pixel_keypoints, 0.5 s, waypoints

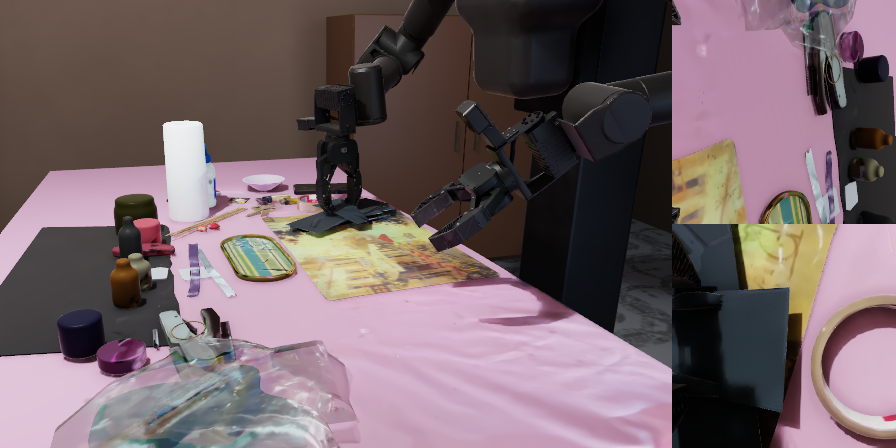R 14 -40 1360, 5 94 33, 81 -23 54, 62. L 119 23 909, -81 58 9, -11 -31 95, 108. Camera 407, 0 -95 -30

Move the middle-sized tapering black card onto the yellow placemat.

R503370491493453494516444488
